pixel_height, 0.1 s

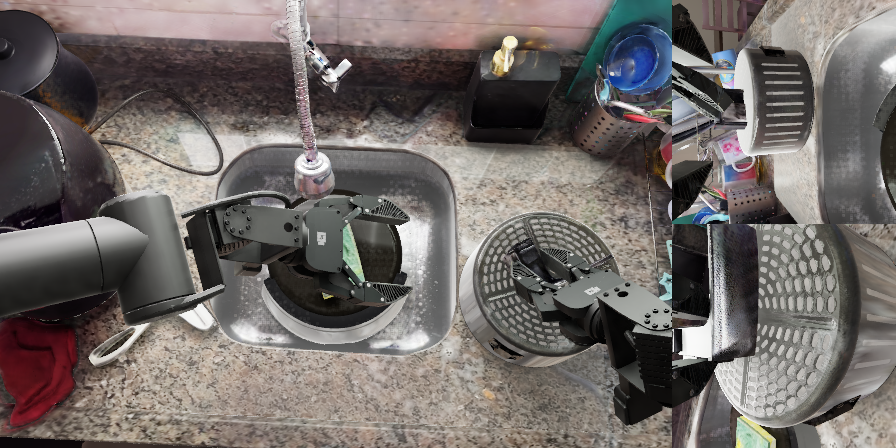R 253 860 223, -25 77 59, -91 1 -41, 36. L 90 824 228, 88 48 3, -1 -4 100, 85. Camera 999, 0 95 31, 100 0 0

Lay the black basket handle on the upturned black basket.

R529267138500500500487 L407255174500500500499
